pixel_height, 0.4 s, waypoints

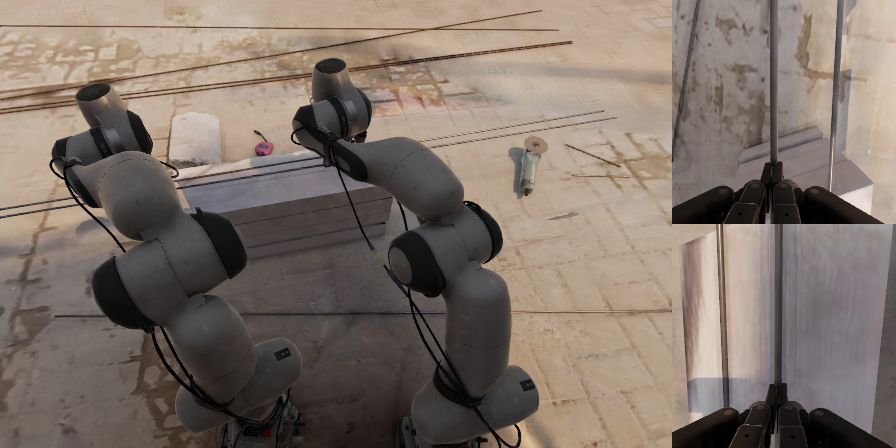R -9 867 820, -2 100 9, 24 9 -97, 5. L -493 861 700, -2 100 7, -24 -8 97, 5. Camera 1209, 2 82 57, 100 -2 0

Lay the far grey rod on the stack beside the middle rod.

R326162339500501500495 L155187342502501500495
